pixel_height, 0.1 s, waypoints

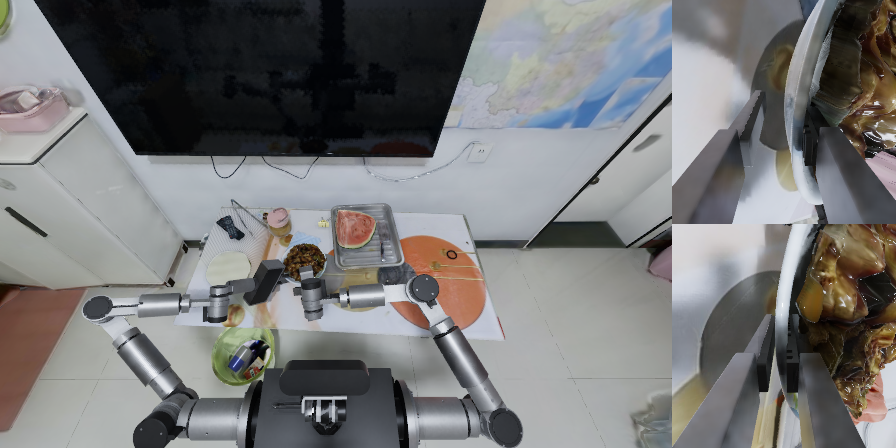R -108 944 479, -16 73 67, -16 -69 71, 7. L -176 952 497, 53 69 49, 48 -72 50, 19. Camera 1027, 0 78 63, 100 0 0

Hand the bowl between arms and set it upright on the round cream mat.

R307281083502500501493 L291277074500500500481
